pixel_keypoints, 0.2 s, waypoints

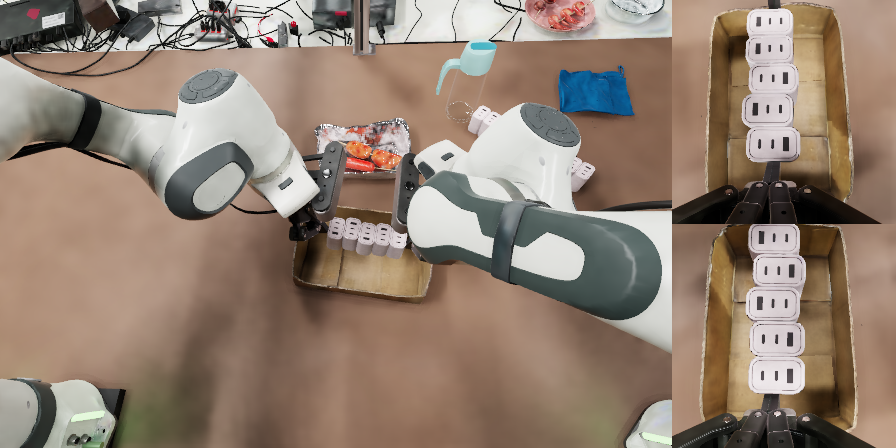R 140 36 722, -24 41 88, 18 -87 45, 0. L -27 7 733, 34 48 81, -19 88 -44, 0. Camera 782, -5 -46 -89

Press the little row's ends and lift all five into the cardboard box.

R591493548560537541560523540 L477481576503534563504519562
